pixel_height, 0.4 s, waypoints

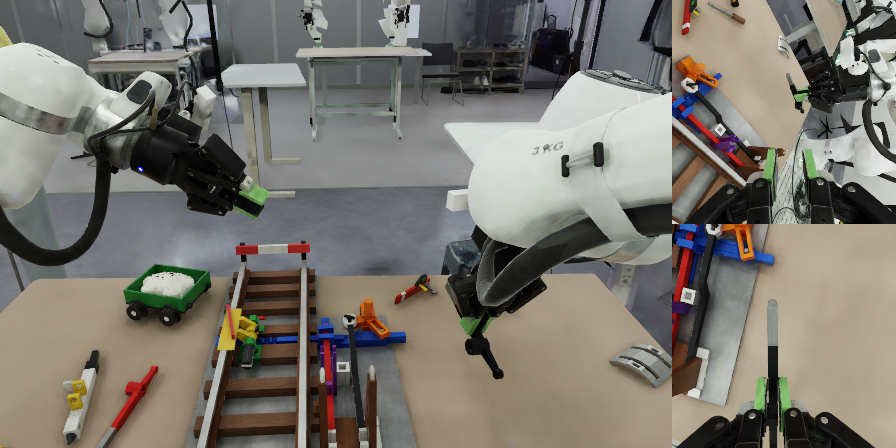R 181 400 535, -22 94 24, 94 14 30, 8. L -109 257 610, 88 46 -10, 38 -81 -44, 22. Camera 557, 0 43 90, 100 1 0

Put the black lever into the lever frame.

R432302182512483501492 L259204298500500499501
